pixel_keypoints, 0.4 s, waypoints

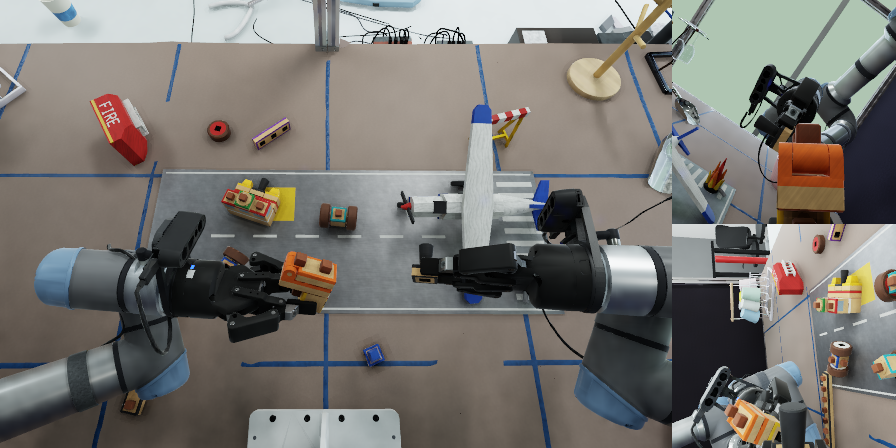R 121 59 432, -95 -1 31, 28 43 86, 32. L -36 96 445, 100 9 4, -2 59 -81, 32. Camera 691, 1 -35 -94

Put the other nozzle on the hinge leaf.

R612533512512526436511517381 L381598500472618529473601472
